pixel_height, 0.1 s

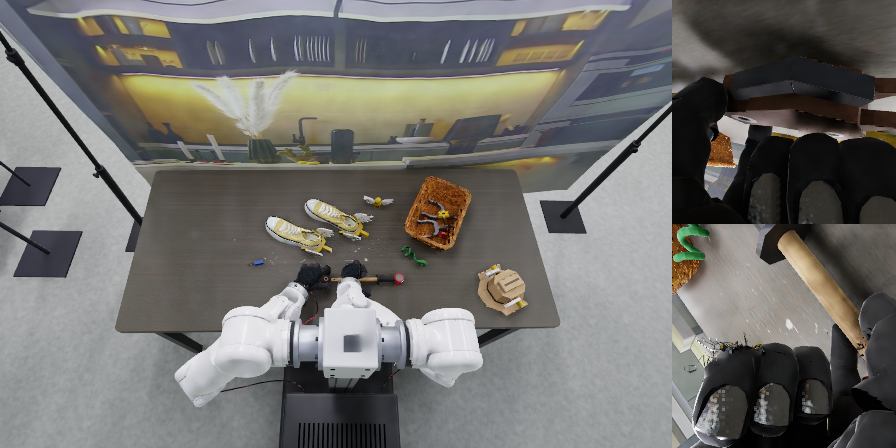R 98 1332 467, 19 98 -2, -3 -1 -100, 11, tips 12 -146 198, 10 -158 188, 2 -128 109, 15 -127 98, 24 -125 89. L -12 1321 463, 75 67 -3, -2 7 100, 25, tips -13 143 190, -6 170 186, -18 123 105, -6 123 92, 0 126 80. Camera 1347, 1 88 47, 100 -2 0

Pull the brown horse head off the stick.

R357280015500500500489t499499500i500500500l500500500 L326279028500500500475i500500500r500500500l500500500
